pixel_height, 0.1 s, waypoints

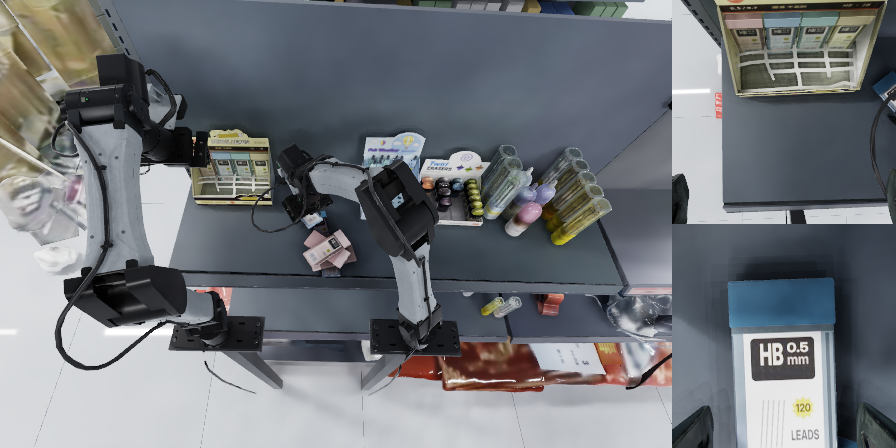R -63 815 510, -14 96 23, 82 -1 57, 71. L -294 544 461, 2 89 45, 100 -2 0, 98. Camera 844, 2 87 50, 100 -3 0

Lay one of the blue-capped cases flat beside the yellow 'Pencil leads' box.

R305211028501500500498
